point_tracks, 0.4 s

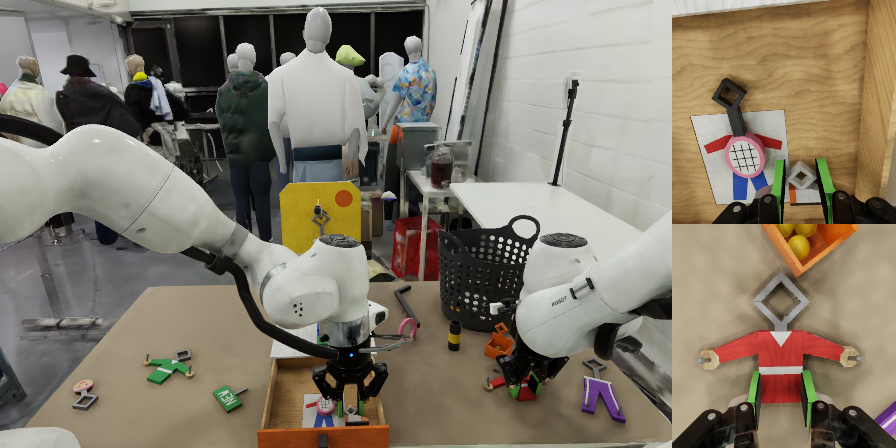R 374 329 822, 0 88 47, 99 -7 13, 38. L 27 343 769, 3 94 33, 100 -3 2, 26. Camera 611, -2 -94 -34
0: (537.1, 344.1, 0.765)
1: (509.9, 390.5, 0.818)
2: (536.7, 386.9, 0.825)
10: (349.6, 353.7, 0.729)
11: (363.0, 407.0, 0.769)
12: (338.3, 408.1, 0.769)

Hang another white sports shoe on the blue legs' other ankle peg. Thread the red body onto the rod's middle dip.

0: (537.0, 344.1, 0.765)
1: (518.6, 389.3, 0.820)
2: (527.9, 388.1, 0.823)
10: (351.7, 329.3, 0.707)
11: (354.9, 382.4, 0.755)
12: (344.0, 382.4, 0.755)
